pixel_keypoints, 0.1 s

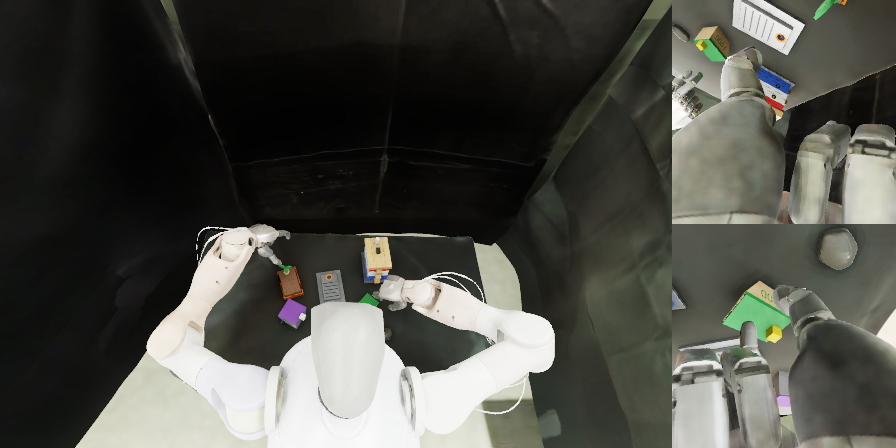R 187 290 1305, 1 48 88, 72 60 -34, 31, tips -47 -76 199, -43 -115 198, -22 -78 97, -3 -80 91, 16 -85 80. L -208 98 1298, 28 55 79, 21 -83 51, 93, tips -59 46 197, -58 155 196, -25 78 97, -3 80 93, 15 86 83. Camera 1352, -1 -56 -83

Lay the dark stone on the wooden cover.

R556627509546633510557652503t500500500i500500500 L430514500449518502440562498t500501500i500500500r500500500
